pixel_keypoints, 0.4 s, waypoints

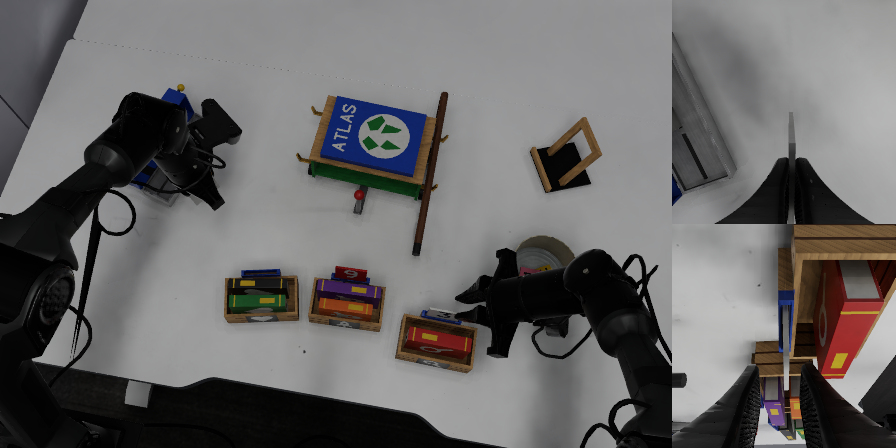R 185 120 859, -52 23 82, -19 91 -37, 19. L -207 -59 928, 4 28 96, 66 71 -24, 2. Camera 944, 0 -38 -92

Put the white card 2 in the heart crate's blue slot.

R699609487632609486630645488 L368450461395492468391475467
